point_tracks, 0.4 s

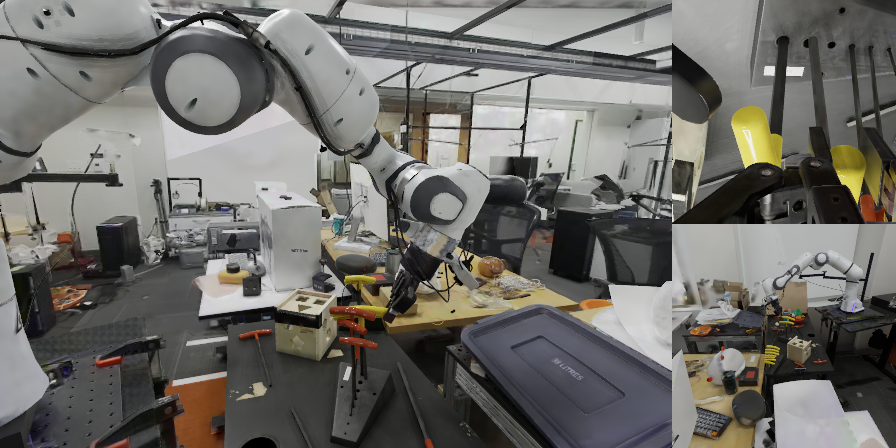R 117 196 712, -43 86 28, -14 24 -96, 19. Camera 562, 0 -98 -20
0: (416.7, 268.4, 0.678)
1: (389.4, 309.1, 0.731)
2: (389.7, 318.1, 0.693)

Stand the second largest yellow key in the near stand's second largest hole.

0: (415.8, 269.5, 0.682)
1: (388.7, 311.8, 0.725)
2: (388.8, 316.6, 0.706)
